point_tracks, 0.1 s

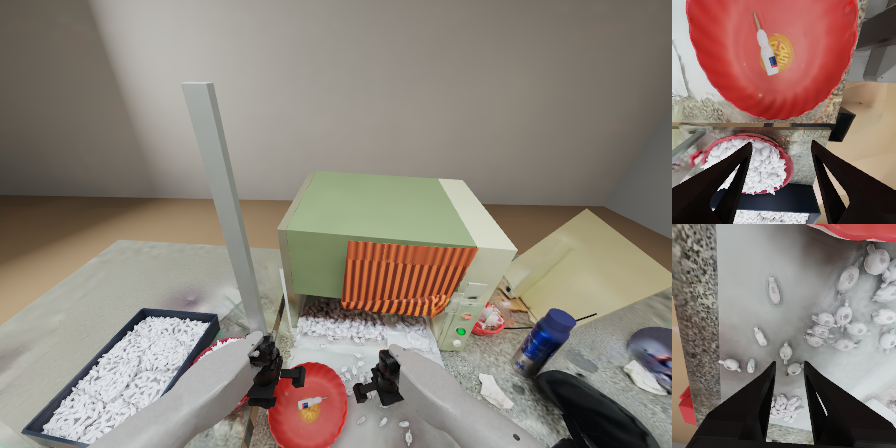R 152 546 749, -2 85 53, -29 -51 81, 34. L -188 474 672, -2 85 53, -2 53 -85, 70. Base. Camera 912, 2 -85 -53
0: (389.4, 377.4, 0.685)
1: (388.0, 406.5, 0.727)
2: (380.2, 387.7, 0.770)
10: (263.8, 368.8, 0.609)
11: (265.3, 410.1, 0.634)
12: (273.5, 374.2, 0.710)
base: (0.000, 0.000, 0.000)

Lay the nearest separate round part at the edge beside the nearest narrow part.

0: (390.9, 378.0, 0.690)
1: (389.5, 407.0, 0.731)
2: (381.8, 388.0, 0.776)
10: (263.7, 368.8, 0.609)
11: (265.2, 410.1, 0.634)
12: (273.5, 374.2, 0.710)
